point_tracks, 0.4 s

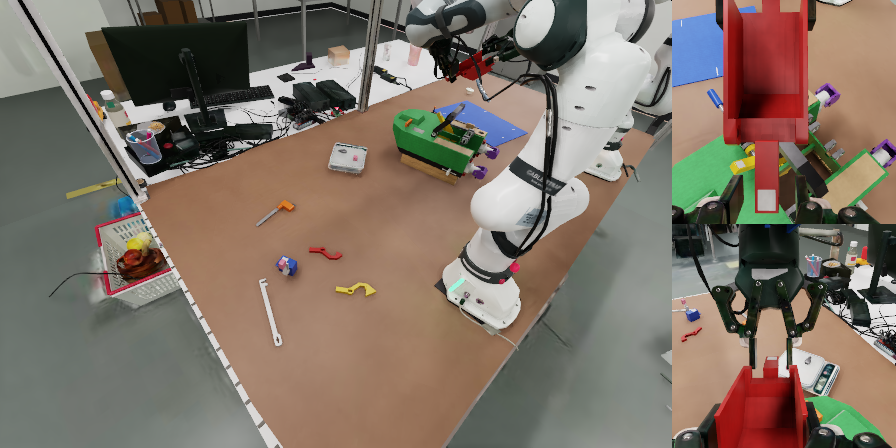R 518 -582 1020, -87 48 12, -31 -72 63, 57. L 404 -525 1028, 53 42 73, 30 72 -63, 40. Camera 752, 7 -67 -74
0: (514.7, 40.6, 1.006)
1: (489.7, 63.4, 0.996)
2: (476.0, 55.5, 1.044)
10: (440.4, 46.9, 0.940)
11: (454.1, 79.7, 1.009)
12: (444.8, 73.1, 1.047)

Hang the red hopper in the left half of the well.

0: (514.8, 40.6, 1.006)
1: (486.1, 61.3, 1.009)
2: (479.4, 57.5, 1.032)
10: (441.2, 48.0, 0.940)
11: (454.5, 80.5, 1.011)
12: (445.3, 73.6, 1.048)
